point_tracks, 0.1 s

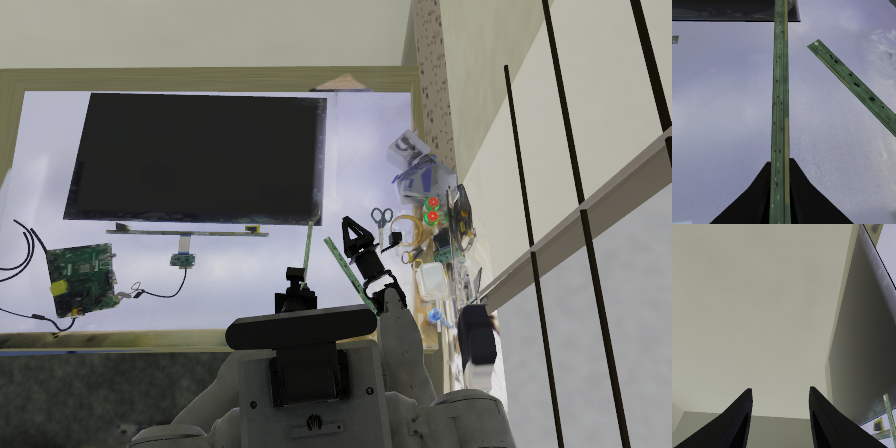R 26 -2 1334, -47 -86 19, -11 27 96, 39. L -84 161 1386, 13 -42 90, 99 7 -11, 12. Camera 1406, -1 -34 -94
0: (370.3, 266.6, 1.311)
1: (348.3, 220.0, 1.305)
2: (345.2, 226.5, 1.362)
10: (293.3, 314.5, 1.278)
11: (308.9, 288.2, 1.384)
12: (296.5, 287.2, 1.387)

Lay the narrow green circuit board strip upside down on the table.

0: (370.4, 266.5, 1.311)
1: (348.3, 220.0, 1.305)
2: (345.1, 226.6, 1.363)
10: (296.7, 315.2, 1.283)
11: (308.5, 288.4, 1.391)
12: (298.6, 287.6, 1.392)
